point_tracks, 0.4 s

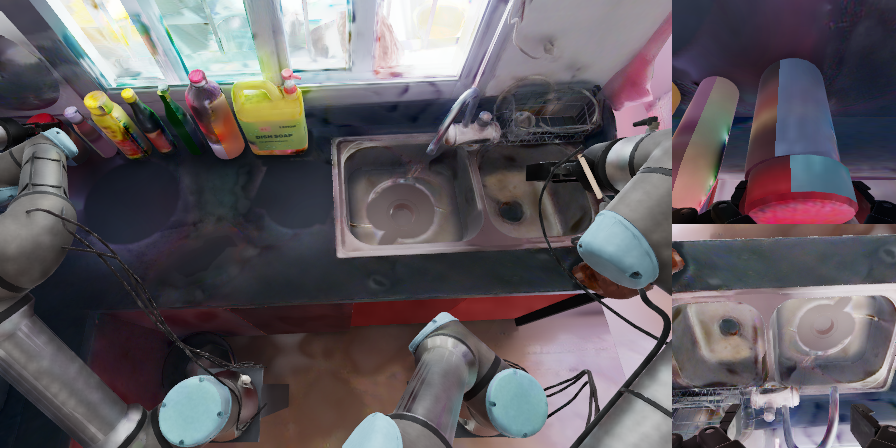R 386 -88 658, -1 -6 100, -100 1 -1, 87. L -829 -276 1051, -2 -36 93, -100 5 0, 82. Camera 987, -2 -40 -92
0: (602.8, 169.1, 0.538)
1: (583.2, 174.6, 0.658)
2: (523.3, 174.9, 0.657)
10: (10.1, 132.4, 0.939)
11: (26.0, 127.7, 1.051)
12: (61.8, 125.9, 1.051)

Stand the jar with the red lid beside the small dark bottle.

0: (602.8, 169.1, 0.538)
1: (583.2, 174.6, 0.658)
2: (523.3, 174.8, 0.657)
10: (11.5, 132.4, 0.942)
11: (33.4, 127.2, 1.054)
12: (56.7, 126.1, 1.054)
